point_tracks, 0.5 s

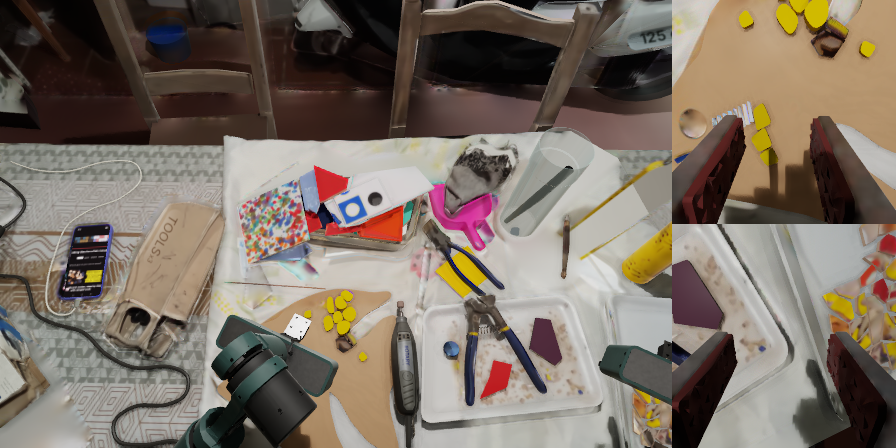R 451 229 684, 18 21 96, 88 40 -25, 41. L -62 203 717, 13 26 96, 90 37 -22, 28. Camera 848, -2 -50 -87
0: (681.1, 388.2, 0.569)
1: (616.4, 367.4, 0.692)
2: (659.2, 387.2, 0.676)
10: (277.4, 354.3, 0.602)
11: (310.1, 360.3, 0.712)
12: (283.1, 347.0, 0.722)

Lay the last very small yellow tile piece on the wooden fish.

done
